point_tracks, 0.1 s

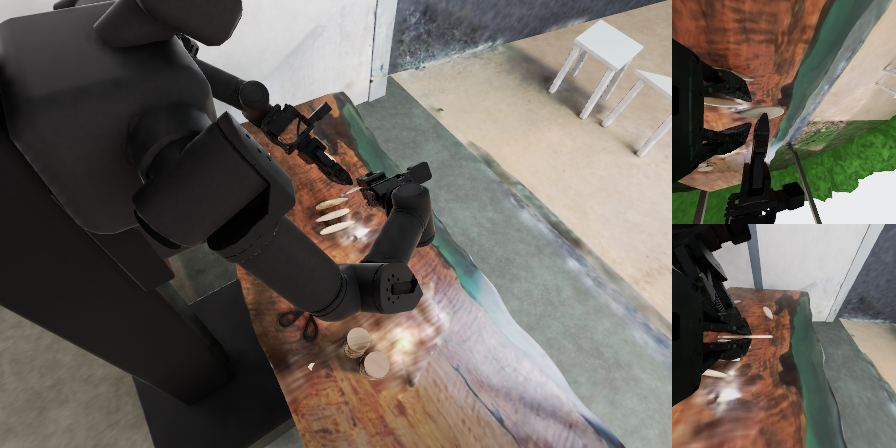R 74 -108 1108, -22 -14 97, 39 90 22, 4. L 32 -115 1104, 72 62 32, 33 10 -94, 43. Camera 960, 0 -56 -83
0: (374.6, 188.8, 0.992)
1: (360.0, 183.0, 1.105)
2: (363.1, 190.5, 1.110)
10: (316.8, 156.3, 1.066)
11: (351.2, 184.3, 1.075)
12: (343.3, 184.4, 1.134)

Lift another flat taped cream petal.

0: (372.6, 189.8, 0.987)
1: (359.4, 186.7, 1.103)
2: (362.0, 193.0, 1.106)
10: (312.3, 147.3, 1.074)
11: (344.1, 178.1, 1.083)
12: (338.0, 176.2, 1.144)
